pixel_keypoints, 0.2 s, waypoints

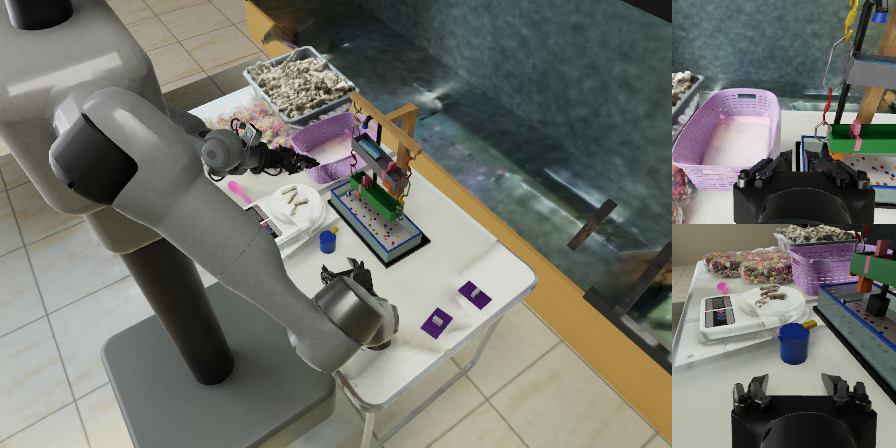R 1 103 1249, -28 -31 91, 95 -25 20, 69. L -57 -168 1282, 73 -3 68, 56 59 -58, 17. Camera 1059, 0 -63 -77

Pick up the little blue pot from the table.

R511575510483554510512542508 L444404500484415498474402502
